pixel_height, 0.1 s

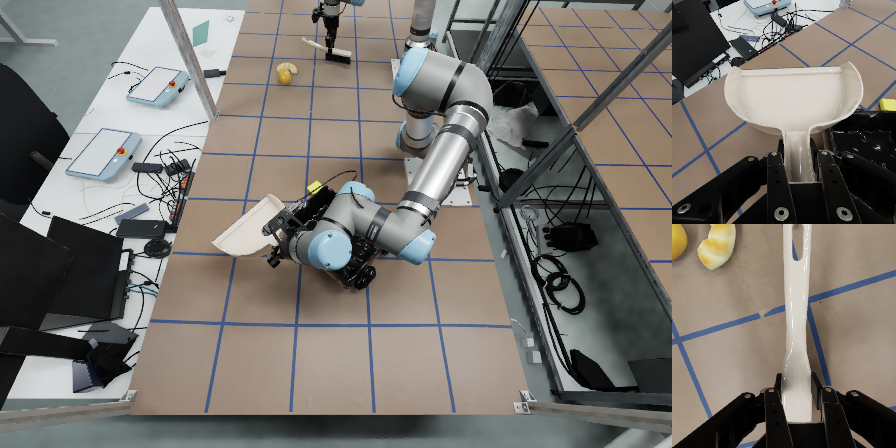R 5 907 1568, 0 100 0, 27 0 96, 35. L -133 748 343, -45 81 38, 65 0 76, 30. Camera 999, 3 87 48, 100 -3 0

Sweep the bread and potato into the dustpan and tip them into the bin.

R331049092500500500465 L280245251500500500470
